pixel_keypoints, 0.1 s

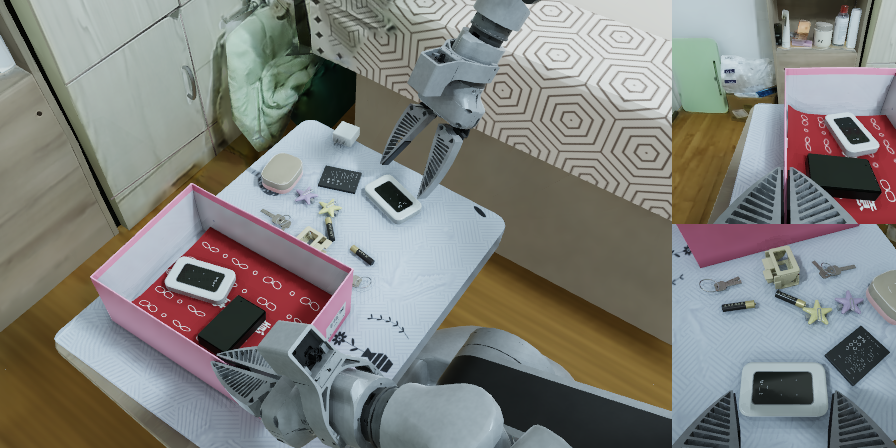R 112 -80 1008, -41 77 49, -58 -63 51, 81. L -131 167 745, -72 -3 70, 54 -65 53, 4. Camera 787, 0 -63 -78

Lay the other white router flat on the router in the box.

R606330500597464492544390508 L457743500395701499385720502
